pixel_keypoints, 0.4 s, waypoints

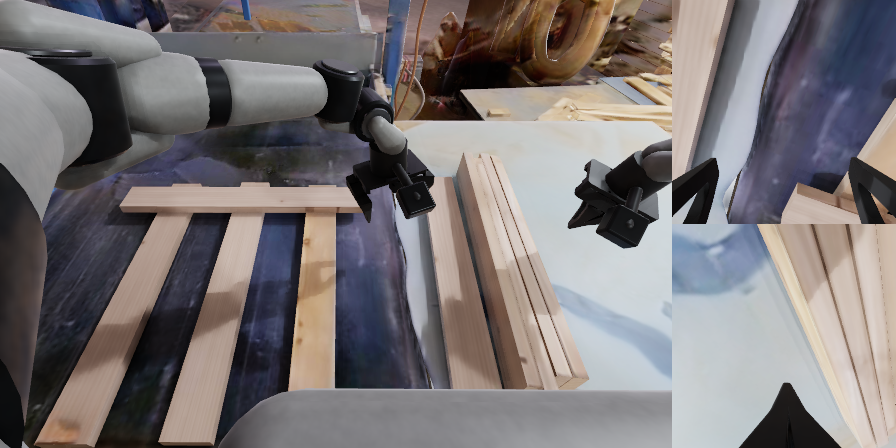R 394 -3 548, -21 55 81, -83 -54 15, 0. L 95 -27 588, 13 69 71, -94 31 -13, 82. Base. Camera 505, 0 -70 -71

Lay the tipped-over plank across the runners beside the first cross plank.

R806425500742502500731493500 L585398460552494479613477451 B500500500
